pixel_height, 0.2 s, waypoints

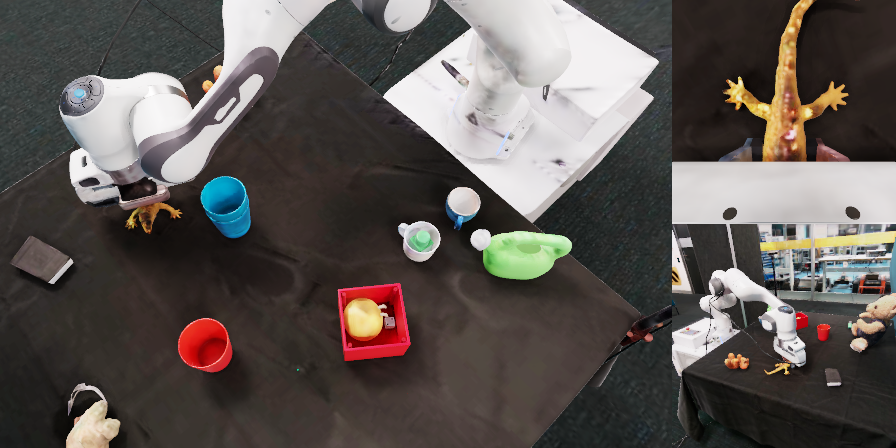R -356 828 479, 0 100 0, 96 0 28, 34. Camera 851, 0 89 45, 100 0 0

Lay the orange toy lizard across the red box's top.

R139177088500500500494
